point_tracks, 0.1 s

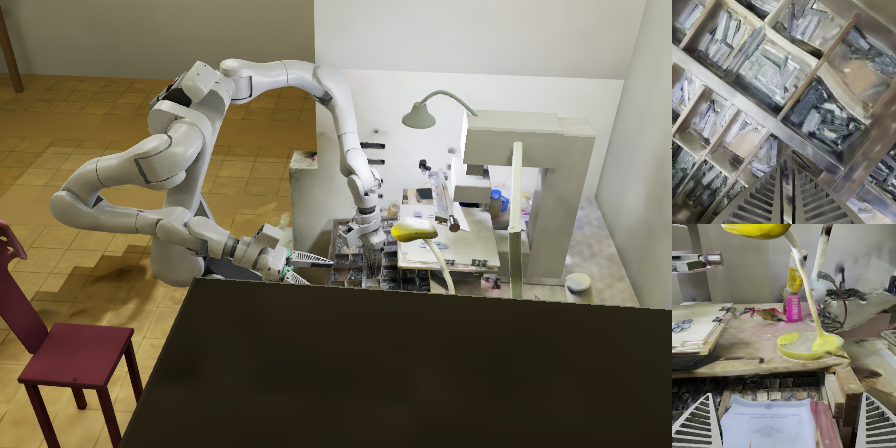R -26 143 1673, 93 34 12, -11 58 -81, 119. L 124 156 2135, 13 83 54, -53 -41 75, 9. Camera 1217, 0 -83 -56
0: (281.1, 264.8, 1.658)
1: (329.1, 263.5, 1.729)
2: (322.4, 299.1, 1.616)
10: (370.6, 242.0, 2.070)
11: (371.9, 270.2, 2.146)
12: (377.0, 274.3, 2.125)

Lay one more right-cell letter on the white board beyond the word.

10: (370.6, 243.2, 2.072)
11: (371.8, 271.4, 2.148)
12: (376.9, 275.6, 2.126)
